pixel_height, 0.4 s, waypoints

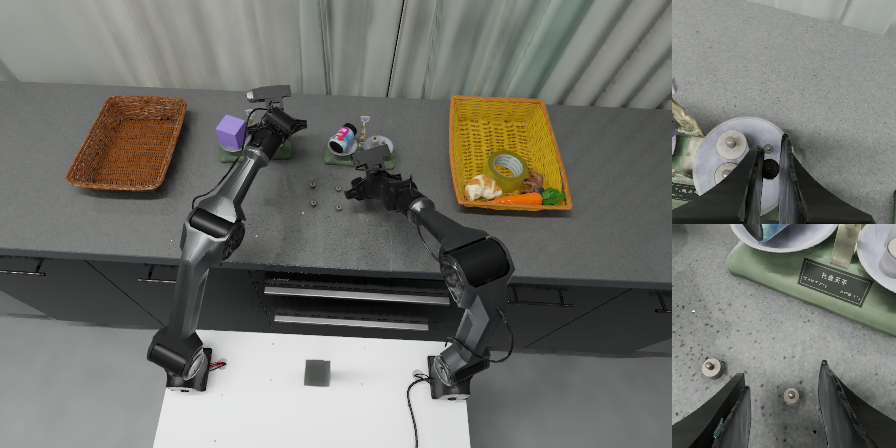R 89 840 617, -28 71 65, 92 1 39, 36. L -135 775 745, -14 71 69, 98 1 19, 10. Camera 882, 2 86 50, 100 -2 0

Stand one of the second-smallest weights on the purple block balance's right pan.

R362186018501501500501 L278135063500500500496
